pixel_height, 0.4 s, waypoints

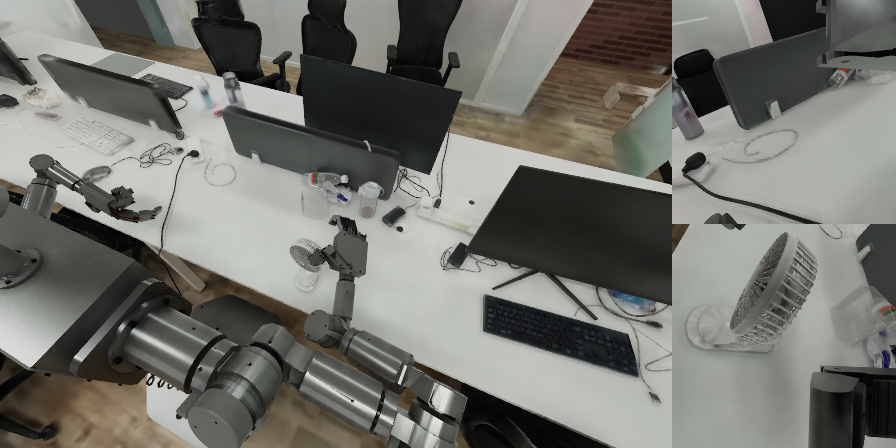R -22 728 429, -59 74 33, -60 -12 -79, 124, tips -61 -28 152, -102 -169 146, -78 -189 142, -6 -90 64. L -761 793 694, 34 39 86, 93 1 -37, 129, tips -62 47 147, -95 192 126, -74 219 119, -11 105 32. Camera 940, 1 81 58, 100 -1 0

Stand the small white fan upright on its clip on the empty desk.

R324249199499499500501t500500500m500499500r500500500 L139196147500500500500
